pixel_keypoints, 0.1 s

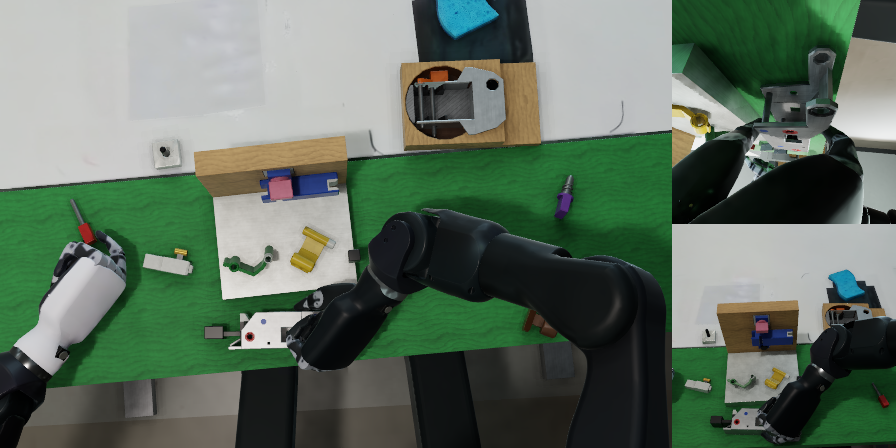R -44 129 1183, -70 -5 72, -9 100 -1, 44, tips 6 90 174, 8 152 188, -6 94 121, -25 98 124, -43 98 120. L -310 23 1184, -32 -68 66, 91 -41 2, 24, tips 4 117 162, 5 166 168, 14 113 108, 34 116 106, 51 119 104. Camera 1218, 0 -13 -99

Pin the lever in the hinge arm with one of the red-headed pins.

R535672500467639500466663501t500500500i500500500l500500500 L268635502269519502240538502t500500500i500499500
